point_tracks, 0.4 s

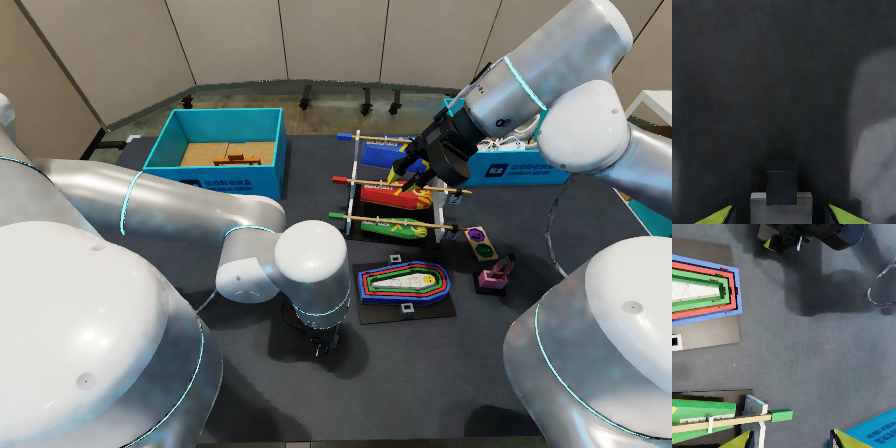R 130 -90 651, -58 51 64, -82 -34 -46, 40. L -15 263 709, 0 61 79, 26 -76 59, 47. Camera 736, 0 -61 -79
0: (443.5, 142.8, 0.574)
1: (408.0, 187.0, 0.664)
2: (387.3, 175.5, 0.637)
10: (328.3, 319.5, 0.614)
11: (333.4, 324.9, 0.729)
12: (325.3, 353.8, 0.689)

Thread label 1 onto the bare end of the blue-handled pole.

0: (443.5, 142.7, 0.574)
1: (408.1, 187.0, 0.665)
2: (387.3, 175.4, 0.637)
10: (328.3, 319.5, 0.615)
11: (330.6, 334.6, 0.716)
12: (328.2, 343.2, 0.704)
